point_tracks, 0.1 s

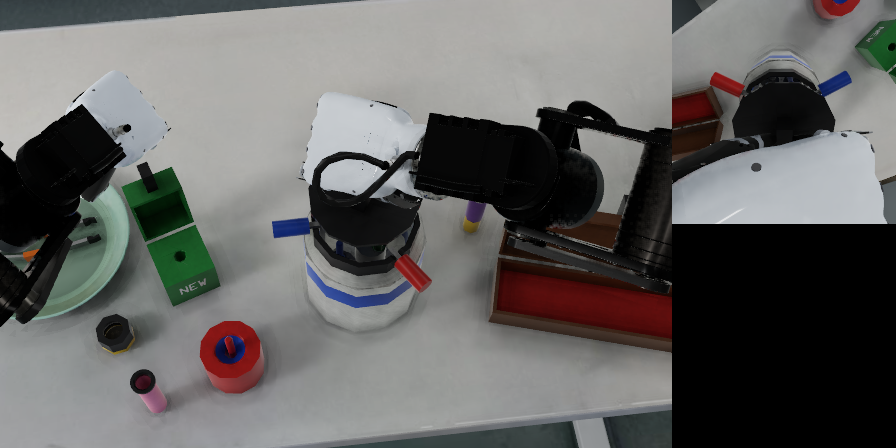R 28 -33 790, 2 37 93, -92 -35 16, 13, tips -26 121 183, -32 161 205, -38 125 157, -59 130 148, -79 136 140. L -228 -60 884, -30 38 88, 51 -71 48, 44, tips 9 110 196, 11 186 203, 23 127 151, 45 133 145, 66 138 140. Camera 888, 0 -47 -88
0: (367.0, 127.7, 0.679)
1: (382.0, 195.3, 0.788)
2: (349.0, 183.0, 0.793)
3: (-0.026, 0.121, 0.183)
4: (-0.032, 0.161, 0.205)
5: (-0.038, 0.125, 0.157)
6: (-0.059, 0.130, 0.148)
7: (-0.079, 0.136, 0.140)
10: (127.1, 109.5, 0.779)
11: (136.6, 146.6, 0.899)
12: (98.3, 188.2, 0.868)
13: (0.009, 0.110, 0.196)
14: (0.011, 0.186, 0.203)
15: (0.023, 0.127, 0.151)
16: (0.045, 0.133, 0.145)
17: (0.066, 0.138, 0.140)

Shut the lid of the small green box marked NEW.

0: (368.8, 138.6, 0.691)
1: (377.1, 201.2, 0.801)
2: (357.5, 193.9, 0.804)
10: (133.5, 124.9, 0.789)
11: (144.0, 158.2, 0.911)
12: (102.4, 203.3, 0.877)
